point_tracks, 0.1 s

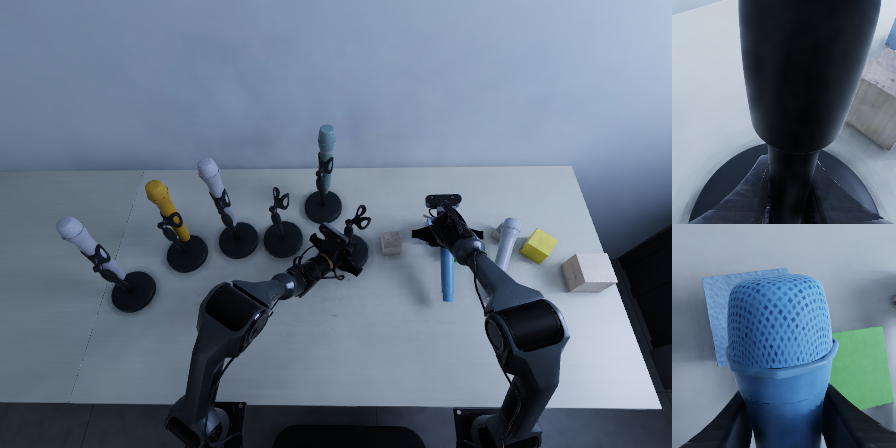R 287 34 960, 28 14 95, 96 2 -28, 38. L 38 55 1016, 57 -36 74, 77 55 -33, 16. Camera 967, -3 -48 -87
0: (446.9, 231.8, 0.846)
1: (434.8, 236.8, 0.968)
2: (458.3, 237.5, 0.952)
10: (323.7, 262.7, 0.928)
11: (354.9, 247.6, 1.010)
12: (344.7, 240.1, 1.022)

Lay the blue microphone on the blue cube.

0: (447.1, 231.9, 0.846)
1: (442.8, 237.1, 0.963)
2: (450.8, 237.3, 0.957)
10: (323.1, 263.3, 0.931)
11: (351.5, 247.1, 1.018)
12: (345.8, 243.0, 1.025)
